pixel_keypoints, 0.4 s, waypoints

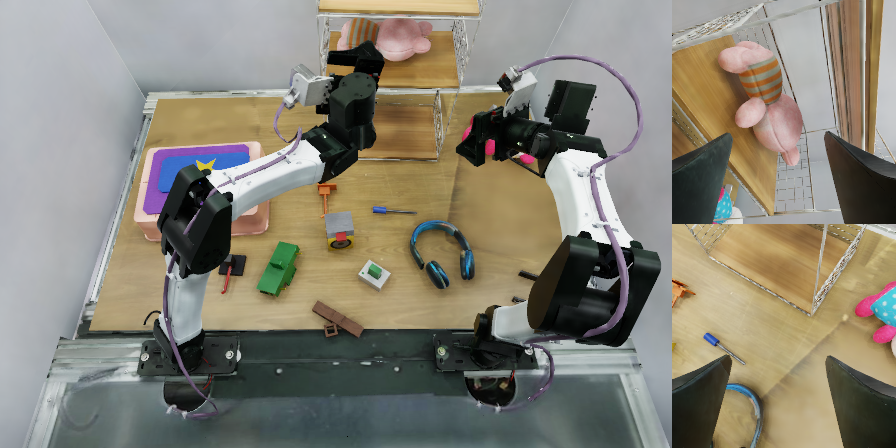R 289 -172 818, -48 -40 78, 86 -40 32, 82. L 45 -312 781, -16 -87 47, 22 -50 -84, 81. Camera 861, -2 -49 -87

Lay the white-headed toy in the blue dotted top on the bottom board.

R702347643645376650668329630 L535330500530227497516295503
